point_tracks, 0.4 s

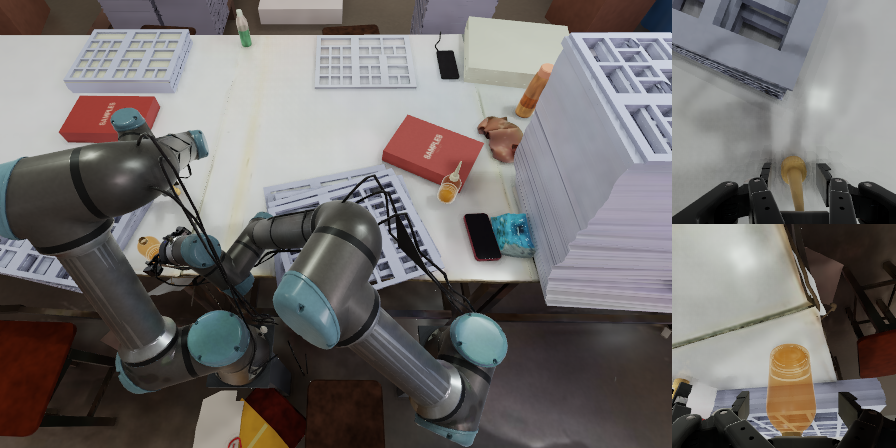R -502 76 998, -68 6 73, -42 78 -46, 87. L -546 -117 1185, 1 51 86, -19 -85 50, 48. Camera 984, -1 -51 -86
0: (174.3, 250.6, 0.911)
1: (171.4, 235.9, 1.023)
2: (147.0, 266.6, 0.974)
10: (158.4, 166.3, 1.082)
11: (174.7, 181.4, 1.202)
12: (173.9, 197.4, 1.168)

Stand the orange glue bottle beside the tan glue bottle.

0: (171.7, 246.5, 0.884)
1: (169.0, 231.7, 0.995)
2: (143.7, 263.4, 0.946)
10: (154.3, 160.4, 1.058)
11: (174.7, 176.1, 1.178)
12: (166.8, 192.6, 1.144)
